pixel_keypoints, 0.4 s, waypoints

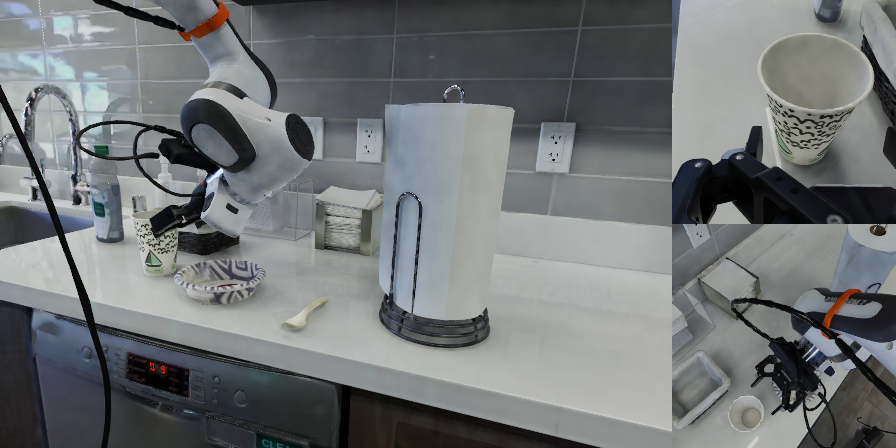R -300 9 760, -74 38 56, 53 -19 83, 88. Camera 290, 3 -97 -23

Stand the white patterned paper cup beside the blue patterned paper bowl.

R383427469320478469367466468
